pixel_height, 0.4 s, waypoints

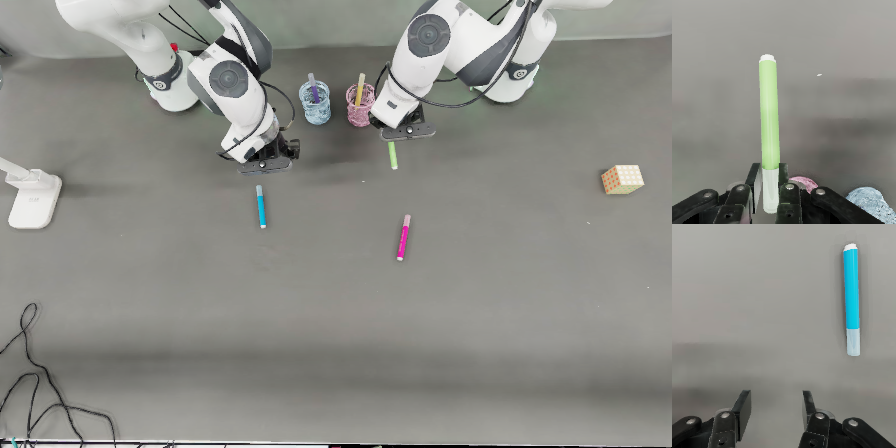R -180 829 477, 7 99 10, -99 7 -7, 44. L 109 777 543, -6 98 18, -99 -3 -15, 16. Camera 942, -4 94 34, 100 4 0

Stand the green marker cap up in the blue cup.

R254187059464490505500 L351081239550493512484
